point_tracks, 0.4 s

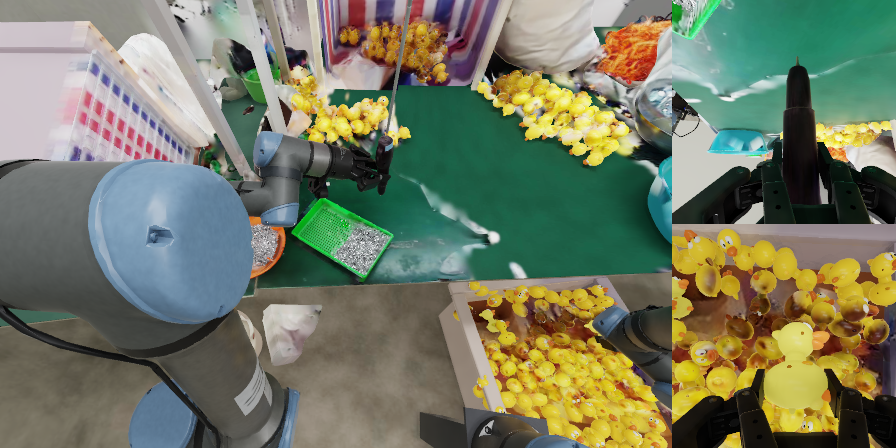R 818 342 881, 1 24 97, 99 -16 3, 53. L 120 -132 751, 87 7 49, -22 -83 51, 33. Camera 760, -7 -50 -86
0: (648.9, 344.0, 0.765)
1: (596.4, 339.9, 0.880)
2: (619.9, 335.6, 0.882)
10: (342.9, 164.4, 0.692)
11: (380.0, 164.9, 0.765)
12: (386.1, 180.2, 0.738)

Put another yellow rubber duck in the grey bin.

0: (634.5, 349.8, 0.833)
1: (594.0, 344.5, 0.949)
2: (603.9, 342.8, 0.949)
10: (343.0, 164.4, 0.692)
11: (381.8, 169.7, 0.756)
12: (384.2, 175.5, 0.746)
